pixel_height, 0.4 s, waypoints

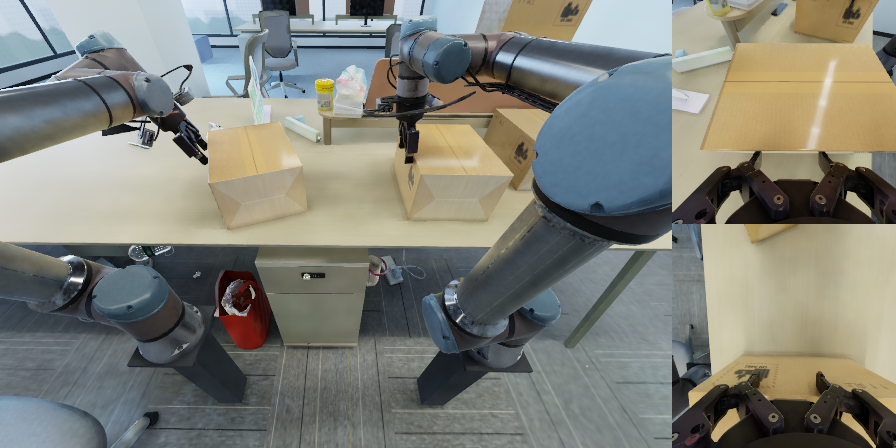R 210 372 686, 11 99 0, 2 0 100, 87. L -384 375 683, 38 91 14, 35 0 -94, 88. Camera 514, 0 69 72, 100 0 0

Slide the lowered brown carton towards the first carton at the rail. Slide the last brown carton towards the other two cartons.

R417156142500498500501 L214155139501505497500
